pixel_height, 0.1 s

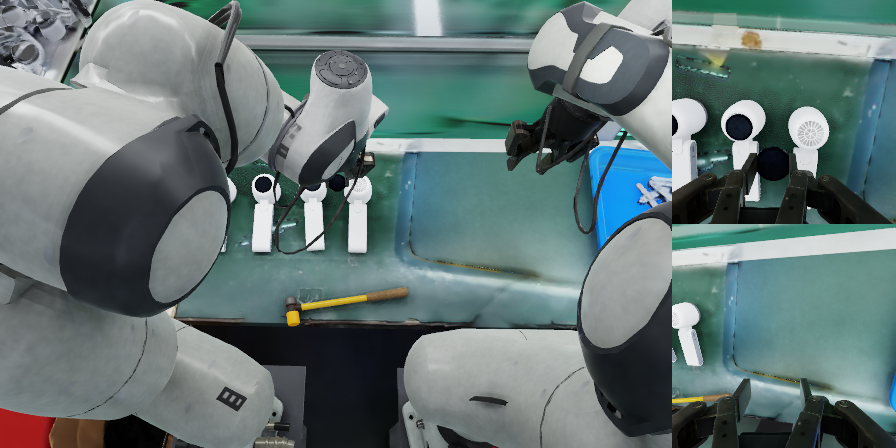R 319 676 470, -17 98 1, 98 17 -2, 53. L -10 784 513, -2 99 16, 100 1 5, 36. Camera 907, -1 88 47, 100 2 0

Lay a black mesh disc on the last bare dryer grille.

R527165231500500500501 L361176104502499498464
